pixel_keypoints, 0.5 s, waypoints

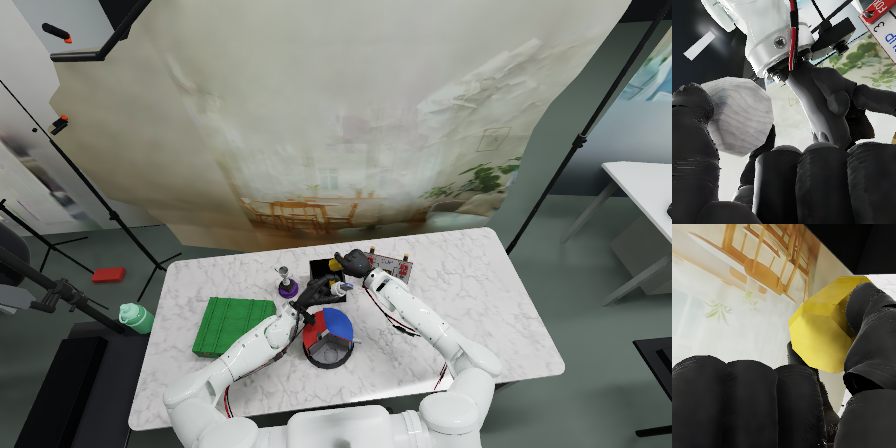R 26 145 1217, -60 21 77, 33 94 0, 42, tips -2 -109 204, -2 -166 202, -9 -122 125, 3 -126 100, 12 -120 79. L 8 220 1059, 93 -6 -35, 16 -80 57, 44, tips -30 112 221, -23 165 202, -22 124 120, -8 125 110, 5 126 101. Camera 1296, -3 -62 -78

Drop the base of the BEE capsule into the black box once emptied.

R517554548497551549499570543t500500500i500500500 L470598500504588496501609504t500500500i500500500
